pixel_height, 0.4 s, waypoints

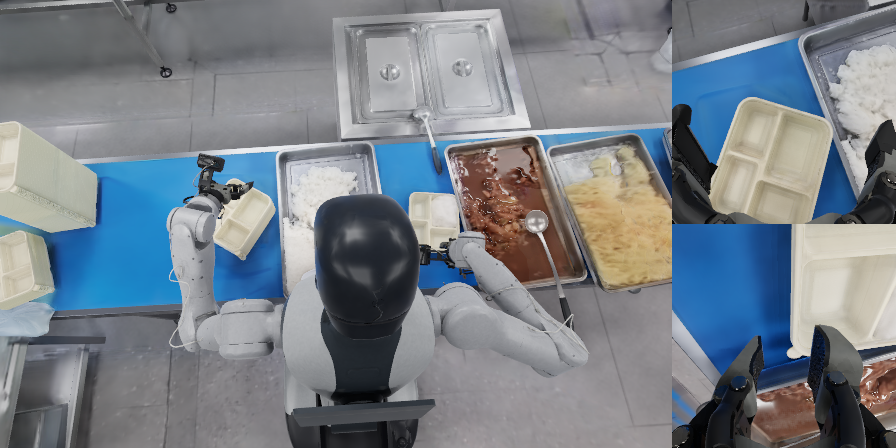R 372 1221 272, 1 98 18, 7 -18 98, 36. L -336 999 463, 17 59 79, 98 0 -21, 121. Camera 1302, -1 95 30, 100 1 0

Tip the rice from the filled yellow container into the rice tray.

R446253061513499499499
